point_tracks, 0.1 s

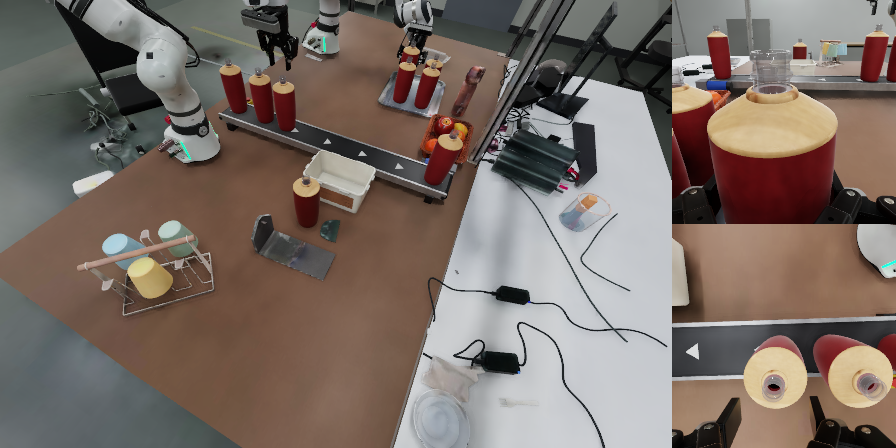R -191 -546 960, -6 59 81, -90 -37 21, 60. L 356 -790 1383, -38 87 -32, -92 -34 17, 78. Camera 772, 6 -59 -81
0: (276.3, 24.3, 0.863)
1: (290.5, 67.9, 0.952)
2: (270.4, 62.0, 0.968)
10: (415.0, 48.3, 1.422)
11: (398.5, 62.0, 1.392)
12: (417.6, 66.8, 1.375)

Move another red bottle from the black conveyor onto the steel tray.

0: (276.2, 24.3, 0.863)
1: (290.5, 67.9, 0.952)
2: (270.3, 62.0, 0.968)
10: (415.1, 52.9, 1.432)
11: (402.8, 67.5, 1.397)
12: (414.1, 70.2, 1.387)
